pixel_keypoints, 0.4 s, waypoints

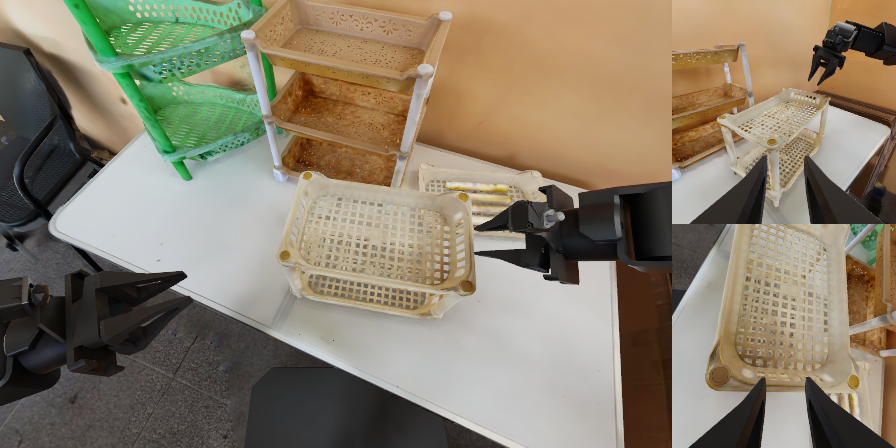R 198 23 397, -59 12 80, 9 -97 21, 30. L -177 74 334, 90 -36 25, 43 78 -45, 28. Base. Camera 586, 0 -50 -87

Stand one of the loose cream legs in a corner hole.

R764440806677500731672456743 L222671500348631497339568503 B500500500
